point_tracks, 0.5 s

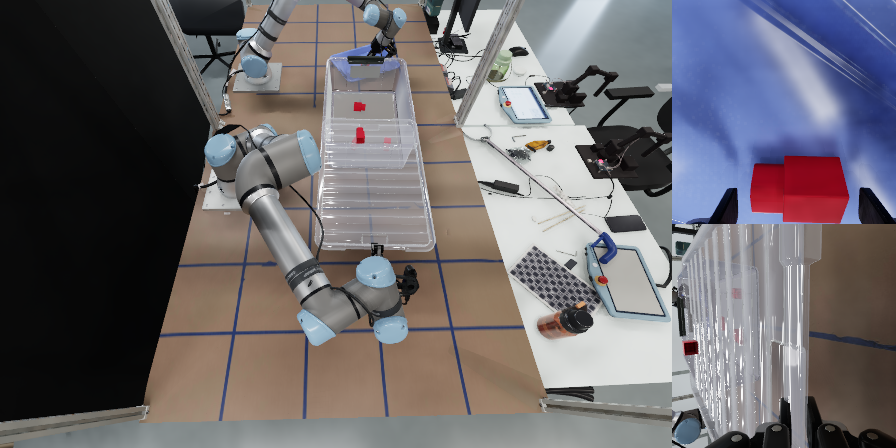R 121 74 893, 2 -52 86, -1 86 52, 13. L 165 -902 1612, -42 24 88, -48 77 -43, 80. Camera 995, 0 -49 -87
0: (378.8, 273.4, 0.791)
1: (375.2, 243.4, 0.884)
2: (374.3, 252.1, 0.902)
10: (376.9, 47.2, 1.507)
11: (361.4, 68.6, 1.591)
12: (369.1, 59.2, 1.634)

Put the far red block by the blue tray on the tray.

0: (378.7, 273.4, 0.791)
1: (374.9, 245.2, 0.888)
2: (374.4, 250.4, 0.898)
10: (394.3, 21.6, 1.362)
11: (376.5, 46.7, 1.446)
12: (384.5, 37.1, 1.489)
